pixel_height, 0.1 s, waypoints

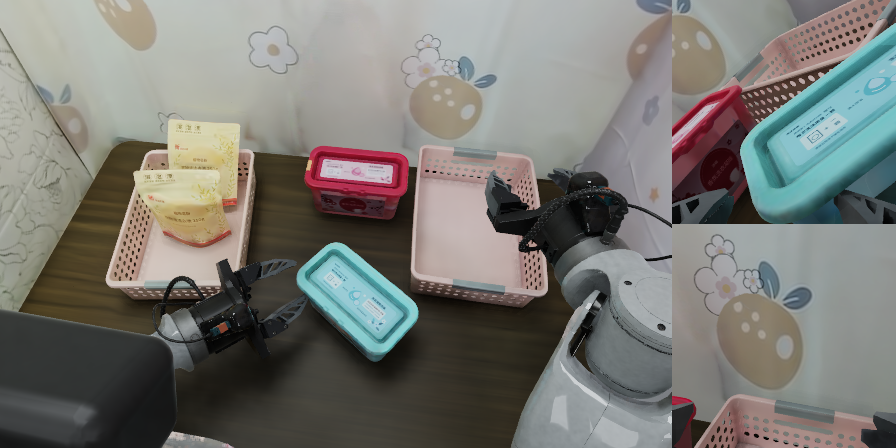R 245 454 372, -9 26 96, 100 2 9, 79. L -71 602 297, 78 23 58, 39 54 -74, 44. Camera 703, -1 83 56, 100 2 0

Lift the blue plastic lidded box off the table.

L294280109500500500500
